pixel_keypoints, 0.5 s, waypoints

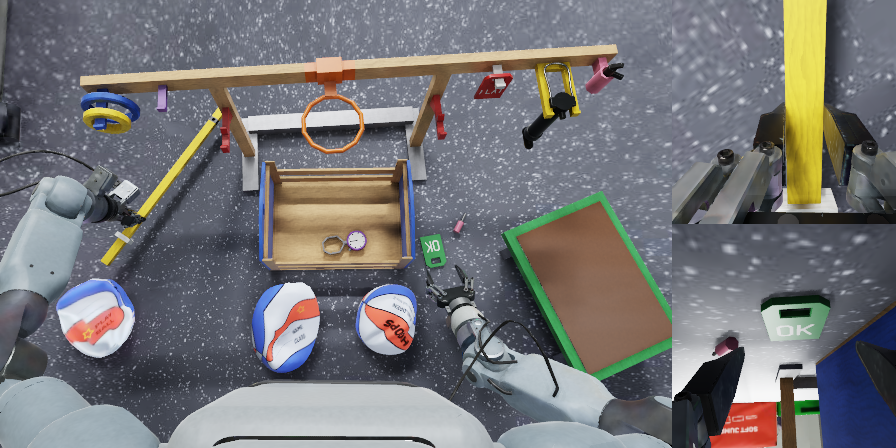R 273 118 1168, -13 -58 80, -98 18 -4, 74. L -515 -18 1190, 9 10 99, 84 52 -13, 22. Camera 1213, -1 -24 -97

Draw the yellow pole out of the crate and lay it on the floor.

R621618500624563500586573500 L290480527318491525311485523
